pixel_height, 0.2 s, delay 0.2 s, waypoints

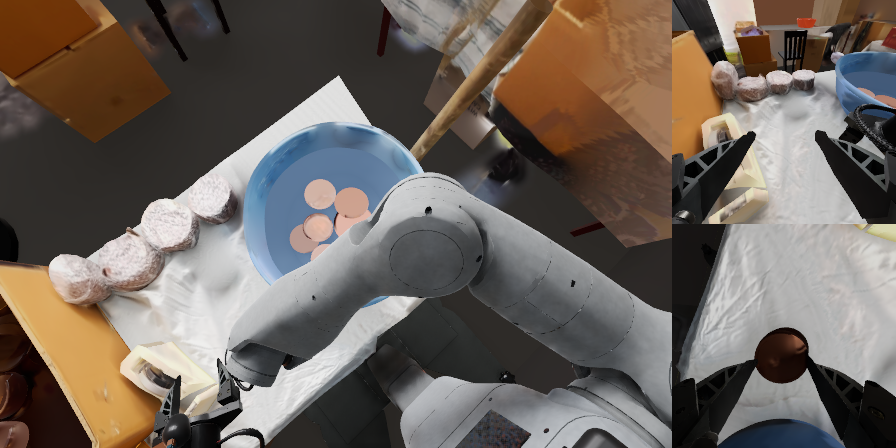R -113 782 -51, 0 100 0, -91 0 41, 70. L -263 663 -113, -32 59 74, 91 -1 40, 82. Camera 831, 0 97 26, 100 0 0

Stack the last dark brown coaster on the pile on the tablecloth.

R288334042500500500488
